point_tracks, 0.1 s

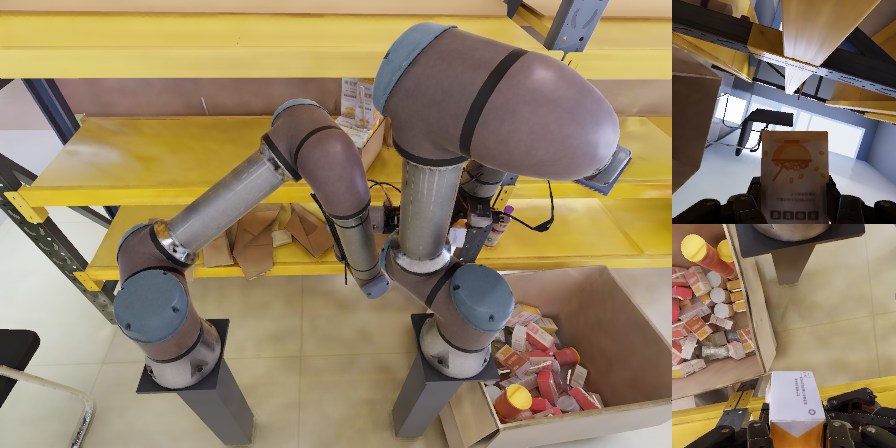R 303 15 880, 0 57 82, -99 -11 8, 37. L 298 -6 931, 100 3 -1, 2 -86 -51, 51. Camera 660, 2 -69 -73
0: (470.8, 200.2, 0.781)
1: (467.3, 231.3, 0.877)
2: (444.5, 228.9, 0.882)
10: (402.7, 220.5, 0.932)
11: (450.1, 210.0, 0.913)
12: (445.3, 233.0, 0.949)

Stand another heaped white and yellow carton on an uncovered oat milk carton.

0: (471.0, 200.0, 0.781)
1: (464.9, 230.9, 0.878)
2: (447.2, 229.0, 0.881)
10: (402.8, 220.4, 0.932)
11: (449.5, 213.4, 0.918)
12: (446.1, 229.7, 0.943)
